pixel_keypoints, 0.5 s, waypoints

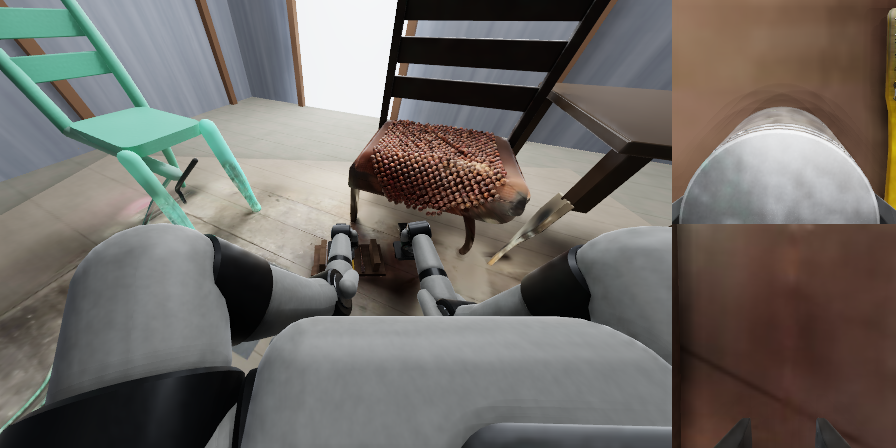R 270 133 827, -1 44 90, 100 -3 2, 22. L 21 134 851, 1 41 91, 100 0 -1, 53. Base. Camera 683, 0 -70 -72

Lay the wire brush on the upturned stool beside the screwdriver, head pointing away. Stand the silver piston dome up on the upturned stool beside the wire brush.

R575533500559548500571548500 L505533501508546501500546501 B500500500
